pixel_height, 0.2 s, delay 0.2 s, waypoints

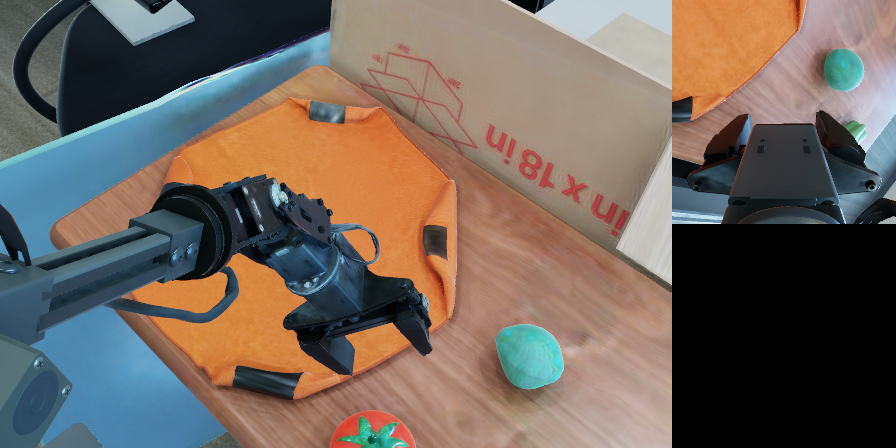R 32 491 311, 50 87 -3, 87 -50 -4, 56. Camera 567, 0 76 65, 100 0 0

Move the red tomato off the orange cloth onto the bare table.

R379340079501500500501
